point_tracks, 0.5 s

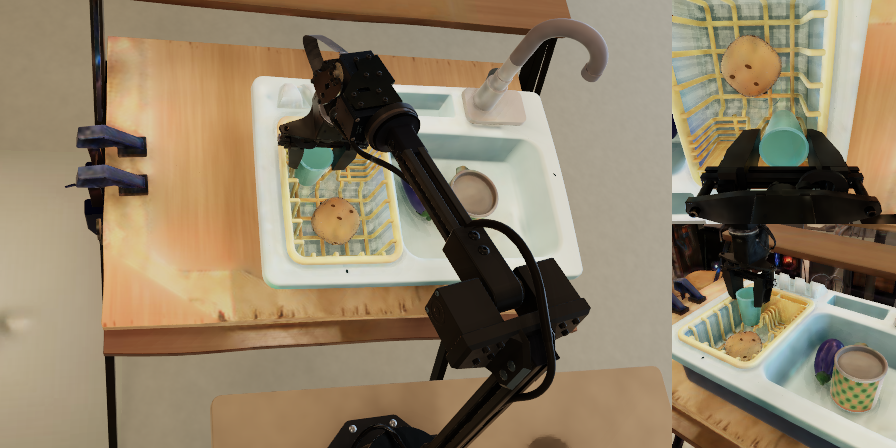R -22 -77 758, -25 38 89, -96 -1 -27, 40. Camera 757, 25 -38 -89
0: (344.3, 97.0, 0.652)
1: (341.8, 156.3, 0.767)
2: (289.7, 154.2, 0.750)

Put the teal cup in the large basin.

0: (358.3, 67.2, 0.609)
1: (335.6, 134.8, 0.718)
2: (317.4, 134.0, 0.712)
